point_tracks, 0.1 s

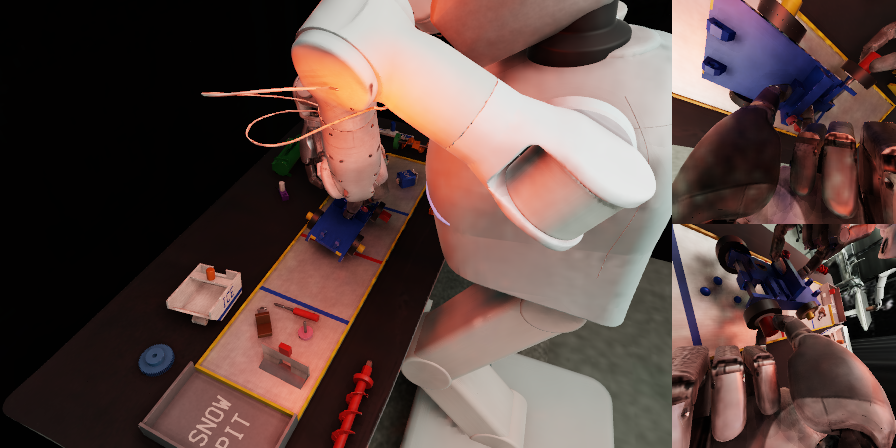R -16 -103 1095, 48 84 -26, 18 -38 -91, 18, tips -49 -80 195, -48 -107 196, -28 -77 96, -8 -81 90, 9 -89 81. L 35 -36 1016, -47 38 80, 59 -54 60, 25, tips -52 76 194, -50 110 195, -29 79 95, -10 81 92, 9 87 82. Camera 765, 0 -73 -68
0: (306.5, 142.1, 1.126)
1: (328.1, 185.0, 1.112)
2: (330.7, 177.7, 1.078)
3: (-0.049, -0.080, 0.195)
4: (-0.048, -0.107, 0.196)
5: (-0.028, -0.077, 0.096)
6: (-0.008, -0.081, 0.090)
7: (0.009, -0.089, 0.081)
10: (381.1, 184.1, 0.920)
11: (357.3, 203.0, 1.029)
12: (345.9, 213.4, 1.002)
13: (-0.052, 0.076, 0.194)
14: (-0.050, 0.110, 0.195)
15: (-0.029, 0.079, 0.095)
16: (-0.010, 0.081, 0.092)
17: (0.009, 0.087, 0.082)

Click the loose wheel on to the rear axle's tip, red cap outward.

0: (307.8, 142.6, 1.126)
1: (329.9, 183.9, 1.104)
2: (331.3, 180.0, 1.086)
10: (381.1, 184.1, 0.920)
11: (354.2, 205.8, 1.022)
12: (349.2, 210.4, 1.010)
13: (-0.052, 0.076, 0.195)
17: (0.009, 0.088, 0.082)
